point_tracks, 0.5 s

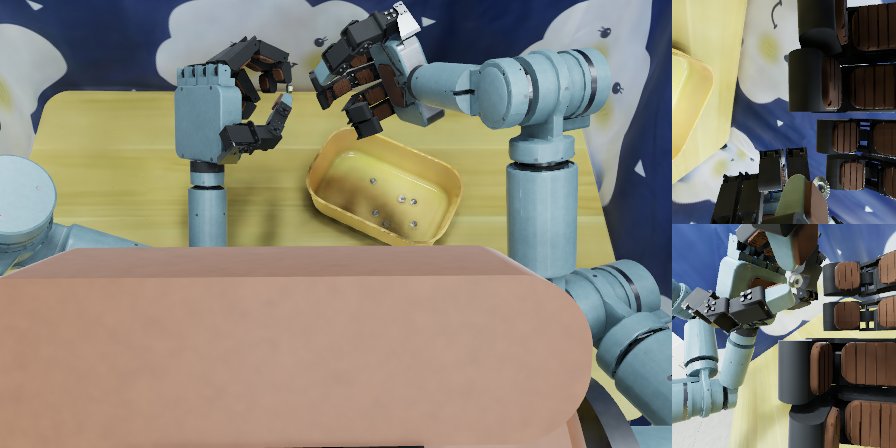R -26 -180 715, -93 34 -10, 9 -6 -99, 20, tips -72 -79 103, -72 -106 109, -50 -118 108, -14 -81 61, 5 -92 53. L -63 -180 715, 79 -16 59, -24 -97 7, 8, tips -68 84 97, -69 107 104, -42 105 95, -12 82 61, 8 92 53. Camera 846, 1 -44 -90
0: (402.5, 53.5, 0.727)
1: (315.1, 87.6, 0.735)
2: (316.7, 78.0, 0.695)
3: (-0.072, -0.079, 0.103)
4: (-0.072, -0.106, 0.109)
5: (-0.050, -0.118, 0.108)
6: (-0.014, -0.081, 0.061)
7: (0.005, -0.092, 0.053)
10: (198.8, 84.1, 0.645)
11: (284.2, 72.8, 0.716)
12: (289.4, 94.0, 0.714)
13: (-0.068, 0.084, 0.097)
14: (-0.069, 0.107, 0.104)
15: (-0.042, 0.105, 0.095)
16: (-0.012, 0.082, 0.061)
17: (0.008, 0.092, 0.053)

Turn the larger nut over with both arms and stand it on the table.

0: (399.3, 53.4, 0.726)
1: (311.9, 87.9, 0.735)
2: (313.5, 77.8, 0.693)
3: (-0.072, -0.079, 0.102)
4: (-0.072, -0.106, 0.108)
5: (-0.050, -0.118, 0.107)
6: (-0.014, -0.081, 0.062)
10: (200.9, 84.2, 0.643)
11: (287.1, 72.4, 0.713)
12: (292.1, 92.1, 0.711)
15: (-0.042, 0.104, 0.095)
